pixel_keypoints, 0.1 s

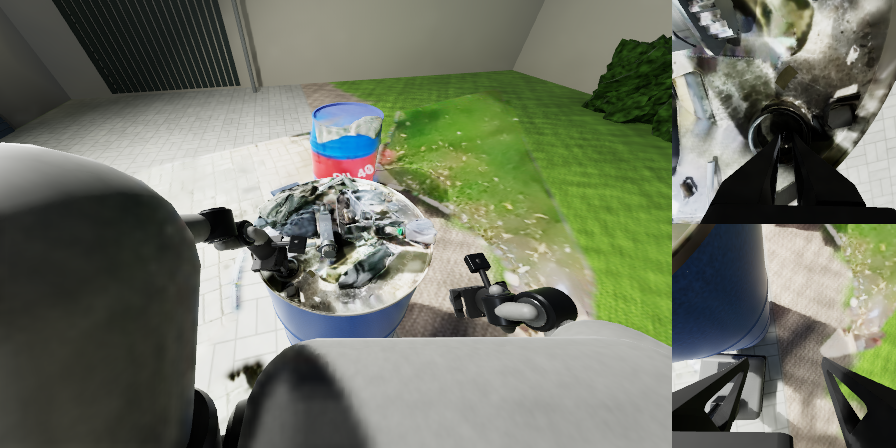R 358 197 606, 8 22 97, 98 -17 -5, 89. L -145 130 633, 34 68 65, -4 70 -71, 15. Base. Camera 556, 0 -70 -72

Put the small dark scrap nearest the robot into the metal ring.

R659616500612613500653604500 L425529501448578497450558506 B500500500
